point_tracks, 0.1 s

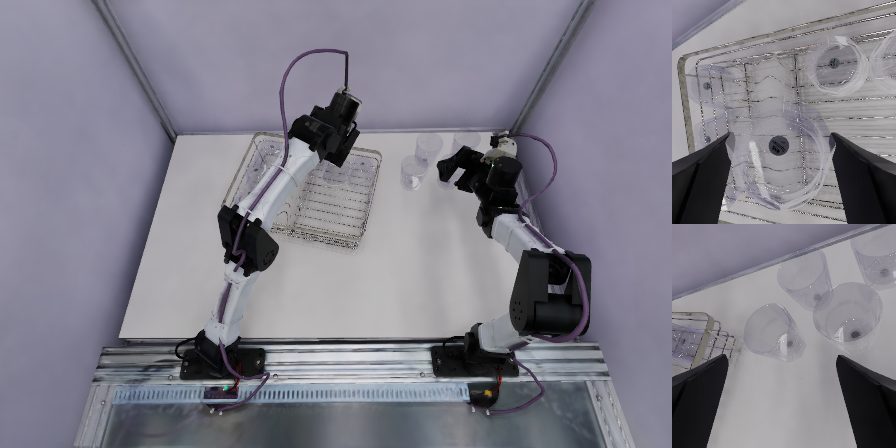R 314 -149 970, -17 -68 71, 90 19 40, 89. L -41 -200 960, -5 -29 96, 87 46 19, 74. Camera 948, -2 -51 -86
0: (474.8, 196.1, 0.885)
1: (438.7, 162.2, 0.948)
2: (470.4, 172.5, 0.992)
10: (321.3, 152.1, 0.845)
11: (336.1, 156.4, 0.969)
12: (304.6, 138.3, 0.951)

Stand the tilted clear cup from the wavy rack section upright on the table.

0: (475.2, 202.9, 0.856)
1: (438.2, 163.4, 0.901)
2: (459.1, 181.9, 0.972)
10: (324.0, 150.3, 0.815)
11: (345.3, 145.5, 0.925)
12: (317.2, 141.3, 0.930)
